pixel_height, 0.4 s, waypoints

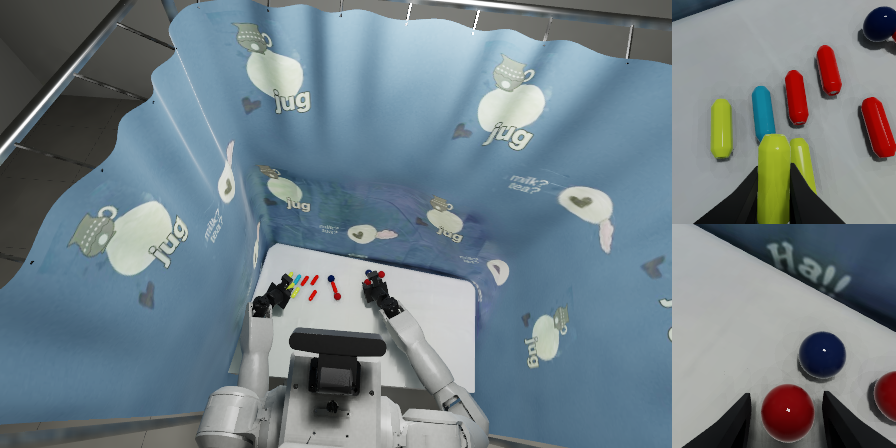R 177 1369 471, -31 61 72, 92 -1 40, 44. L -169 1345 431, 43 70 57, 78 3 -62, 17. Camera 1400, 2 87 49, 100 -2 0

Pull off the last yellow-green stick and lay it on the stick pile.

R369283033500500500502 L285290039498495498486
